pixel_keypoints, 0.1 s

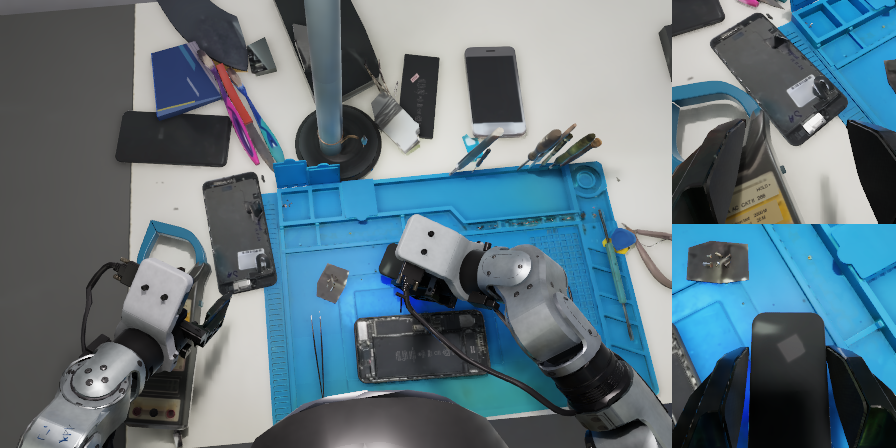R 85 49 692, -59 -2 81, 41 -87 27, 42. L -148 70 639, 36 -47 81, 89 44 -15, 56. Camera 711, 0 -29 -96

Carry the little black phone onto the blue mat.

R665579501575586500588536492 L298699500395617501341573499
